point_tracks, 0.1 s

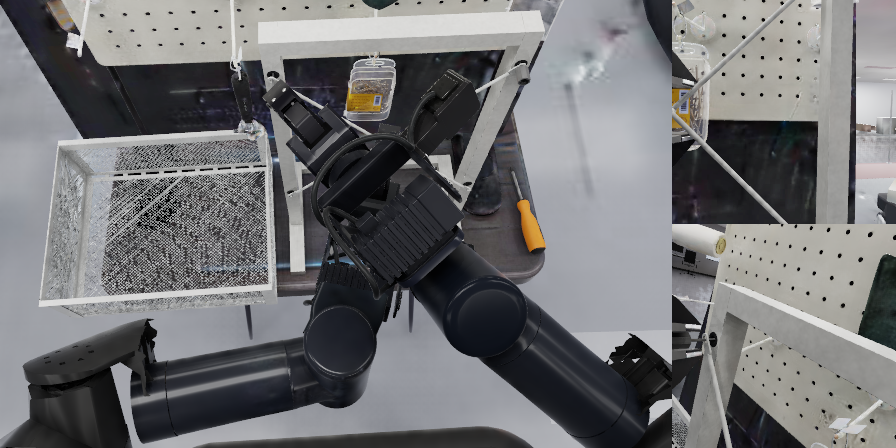R -55 -128 604, -54 -64 55, 41 37 84, 13. L 67 -106 753, 22 -89 41, 0 42 91, 34. Camera 925, 0 -41 -91
0: (346.9, 168.9, 0.538)
1: (275.9, 93.1, 0.590)
2: (291.1, 110.1, 0.618)
10: (369.5, 224.1, 0.704)
11: (385.5, 153.6, 0.777)
12: (388.9, 131.0, 0.728)

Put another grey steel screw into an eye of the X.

0: (346.8, 165.7, 0.539)
1: (279.1, 93.8, 0.596)
2: (288.4, 104.2, 0.613)
10: (369.6, 224.1, 0.704)
11: (386.7, 146.8, 0.762)
12: (387.9, 138.4, 0.744)
